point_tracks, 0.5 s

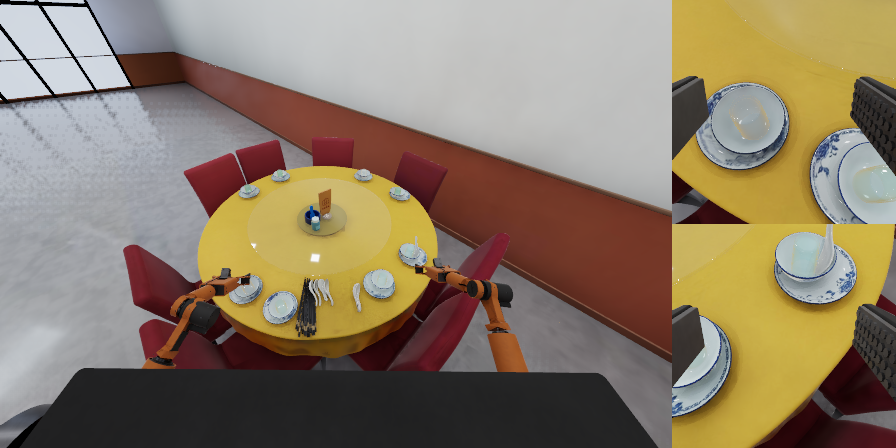R 385 182 927, -2 0 100, 100 -1 2, 72. L -389 209 867, 1 0 100, 100 1 -1, 71. Base. Camera 1007, 1 -73 -68
0: (438.8, 272.4, 0.807)
1: (414.4, 266.2, 0.926)
2: (435.6, 265.9, 0.928)
10: (224.0, 283.9, 0.747)
11: (251.0, 275.8, 0.866)
12: (228.5, 275.6, 0.867)
base: (0.000, 0.000, 0.000)

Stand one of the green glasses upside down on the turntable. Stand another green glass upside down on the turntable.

0: (438.8, 272.4, 0.807)
1: (414.5, 266.2, 0.926)
2: (435.7, 265.9, 0.928)
base: (0.025, 0.003, -0.007)
